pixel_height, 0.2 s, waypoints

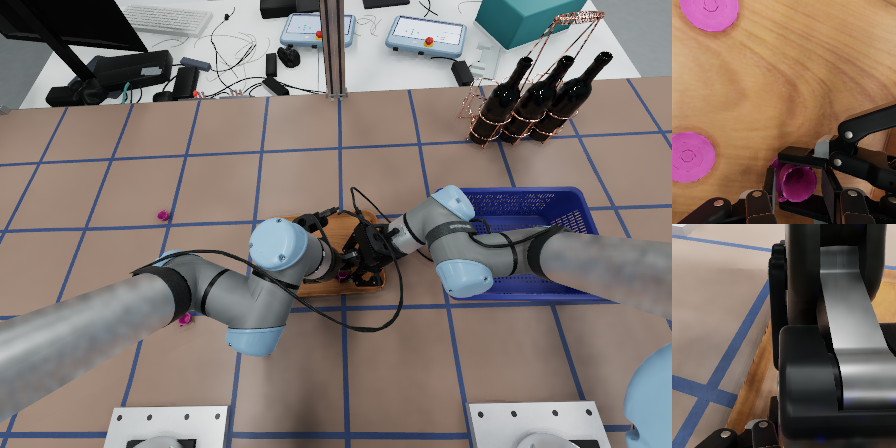R -15 677 170, -69 68 -25, -33 1 94, 35. L -18 664 171, 27 96 10, 90 -29 31, 37. Camera 697, -4 91 41, 100 5 0

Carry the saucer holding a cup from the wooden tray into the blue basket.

R343273019500500500491 L340271042499499499496
